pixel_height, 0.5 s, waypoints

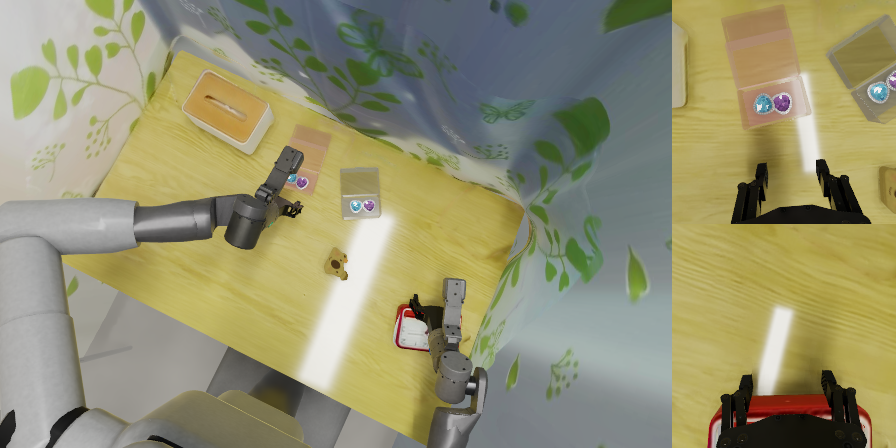R 226 1060 -12, 5 84 54, 100 0 -9, 69. L -115 981 214, 18 92 36, 90 0 -44, 49. Camera 1096, 0 99 16, 100 0 0

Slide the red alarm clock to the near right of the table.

R431304035499500500501 L286200116
